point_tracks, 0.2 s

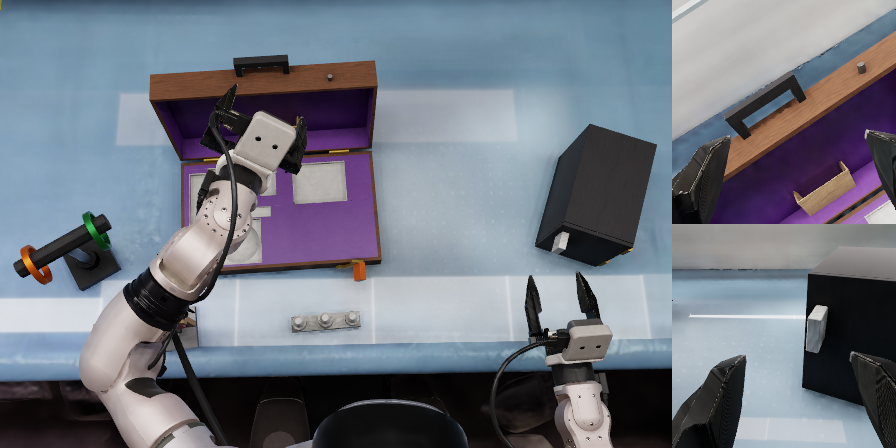R 293 78 853, -6 -94 34, 100 -6 2, 59. L -85 -139 782, 20 -80 56, 88 40 26, 83. Camera 940, 0 -27 -96
0: (572.4, 374.1, 0.811)
1: (526.3, 284.2, 0.852)
2: (585.1, 280.7, 0.853)
10: (238.8, 185.4, 0.714)
11: (304.5, 128.8, 0.795)
12: (227.9, 90.9, 0.768)

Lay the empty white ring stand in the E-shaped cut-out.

0: (572.4, 374.1, 0.811)
1: (526.0, 284.1, 0.852)
2: (585.4, 280.7, 0.853)
10: (237.2, 191.6, 0.705)
11: (308.2, 140.2, 0.789)
12: (236.6, 92.2, 0.756)
